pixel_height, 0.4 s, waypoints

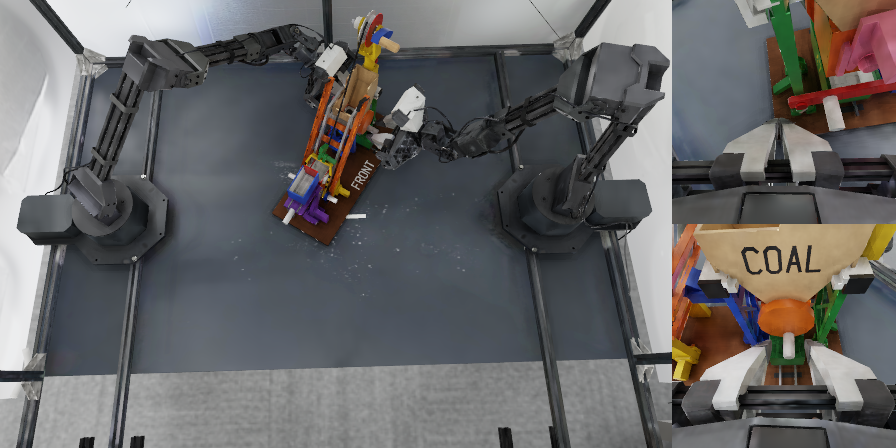R 77 899 499, -74 50 45, 53 1 85, 36. L 21 947 616, 68 65 -35, -59 20 -78, 1. Camera 968, -1 95 30, 100 1 0

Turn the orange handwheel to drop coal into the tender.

R376132071500499500464 L348103006499500503499
